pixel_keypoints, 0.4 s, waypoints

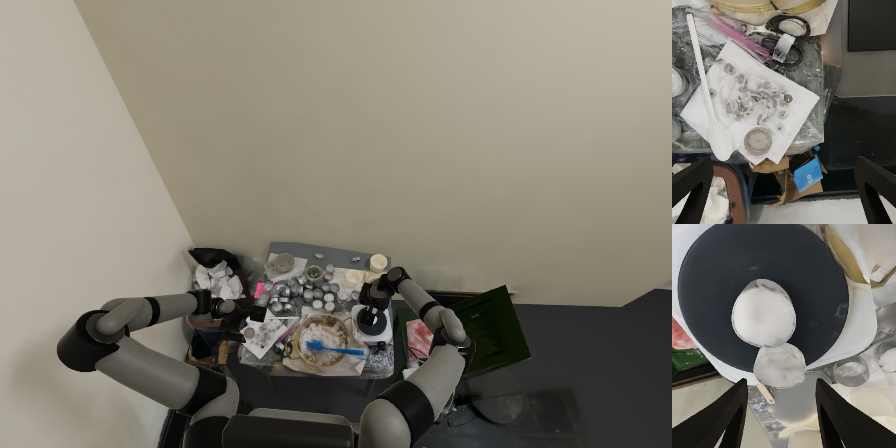R 133 294 1173, 0 60 80, -94 -29 21, 43. L -289 333 1052, 27 65 71, -12 75 -65, 89. Camera 1177, 3 -65 -76

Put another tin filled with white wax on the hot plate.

R512587513520620504502603514 L393628500406680497416628503
